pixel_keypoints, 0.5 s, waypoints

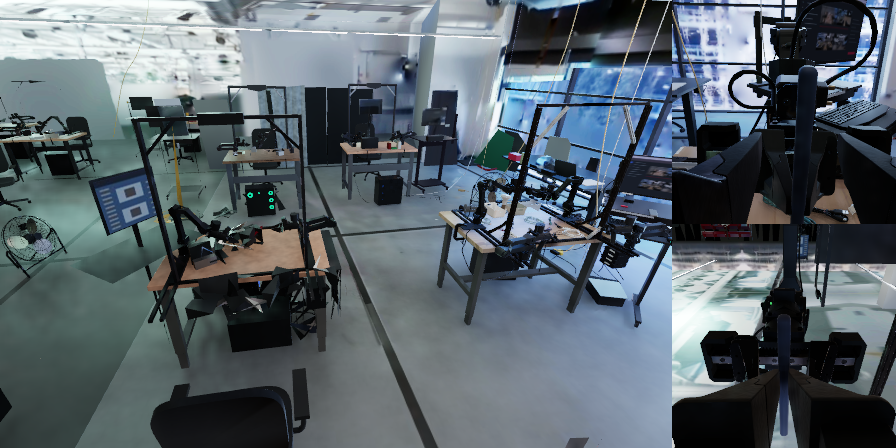R 1725 -275 2846, -97 -13 -22, 15 43 -89, 7. L 1714 -312 2828, 99 -7 14, 16 42 -89, 41. Camera 1279, 0 -90 -43

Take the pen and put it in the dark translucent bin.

R705457500694453498694453503 L681448500694448506693446493
